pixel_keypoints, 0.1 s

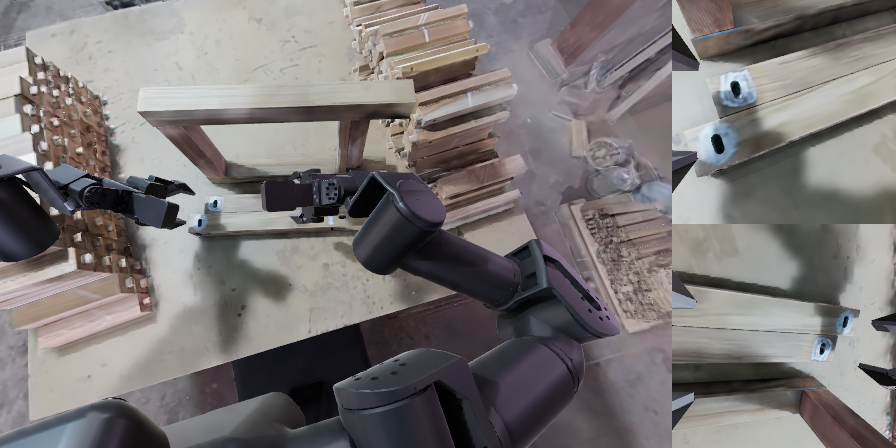R -85 -54 617, -56 -2 83, -6 -100 -6, 61. L -342 -39 655, 30 7 95, -31 95 2, 60. Camera 725, 1 -25 -97

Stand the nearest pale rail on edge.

R488457516459493508458442519 L302466513347509505356454515
